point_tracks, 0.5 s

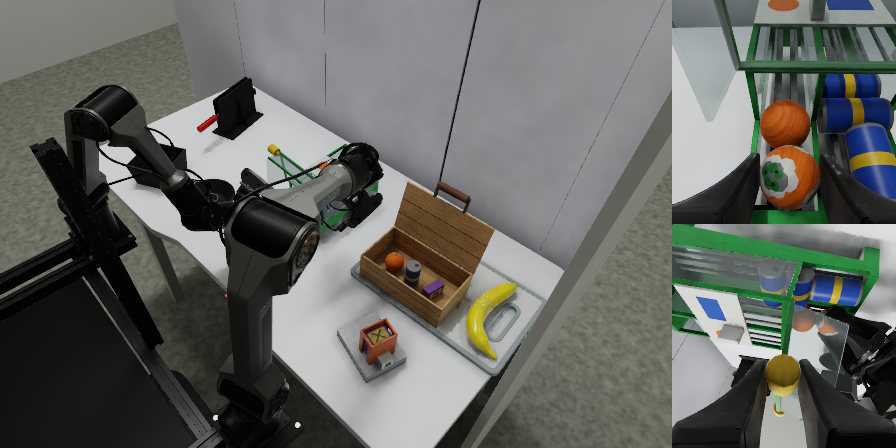R -24 -75 958, -25 9 96, -71 66 -25, 21. L -134 -30 1089, 64 -6 76, 67 53 -52, 41. Camera 836, 0 -69 -73
0: (339.5, 177.0, 0.843)
1: (331.3, 181.7, 0.963)
2: (317.2, 194.2, 0.953)
10: (238.0, 213.3, 0.997)
11: (287.1, 218.0, 1.073)
12: (271.4, 204.5, 1.105)

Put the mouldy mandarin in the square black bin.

0: (339.5, 177.0, 0.843)
1: (330.9, 182.0, 0.963)
2: (317.6, 193.8, 0.954)
10: (230.8, 209.8, 0.978)
11: (280.4, 214.2, 1.056)
12: (265.8, 201.4, 1.084)
